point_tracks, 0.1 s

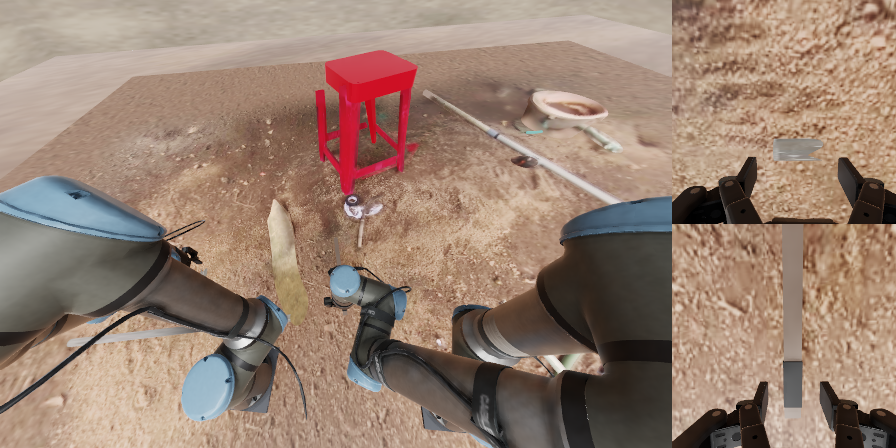R 32 307 725, 4 53 85, 99 -12 2, 52. L -581 203 790, 4 56 83, -17 -81 56, 77. Camera 794, -3 -56 -83
0: (344.0, 297.4, 0.624)
1: (335.0, 304.9, 0.724)
2: (353.4, 302.5, 0.726)
10: (176.6, 261.0, 0.690)
11: (200.4, 261.6, 0.817)
12: (194.9, 283.8, 0.762)

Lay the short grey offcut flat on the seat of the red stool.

0: (345.9, 293.8, 0.589)
1: (335.2, 302.2, 0.689)
2: (355.9, 299.6, 0.692)
10: (179.9, 262.4, 0.704)
11: (202.8, 262.8, 0.830)
12: (197.6, 284.7, 0.776)
